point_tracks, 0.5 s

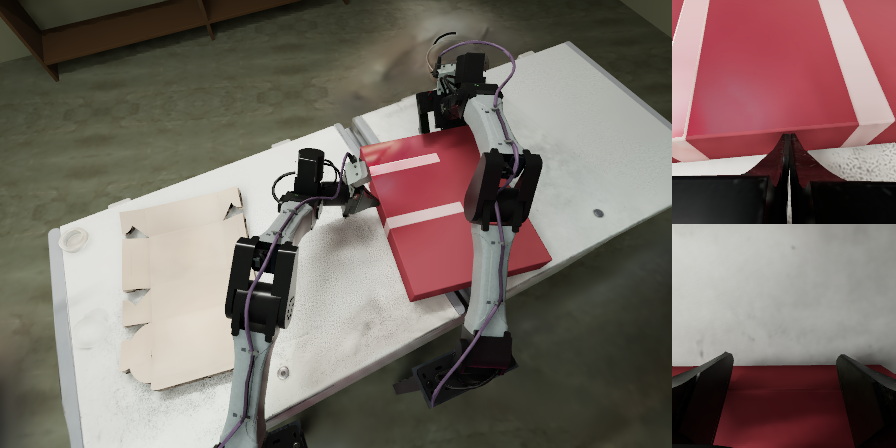R 277 -273 976, -14 -19 97, 97 -21 10, 86. L 98 -55 868, 97 -3 23, 14 87 -48, 0. Camera 793, 0 -46 -89
0: (456.5, 121.3, 0.859)
1: (417.8, 128.7, 0.970)
2: (454.2, 121.9, 0.981)
10: (328.0, 202.3, 0.840)
11: (376.4, 205.0, 0.863)
12: (374.8, 198.2, 0.872)

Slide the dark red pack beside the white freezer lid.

0: (467.6, 133.1, 0.861)
1: (428.1, 143.8, 0.974)
2: (464.4, 138.0, 0.986)
10: (349.9, 211.2, 0.837)
11: (398.8, 218.9, 0.850)
12: (398.1, 211.8, 0.859)
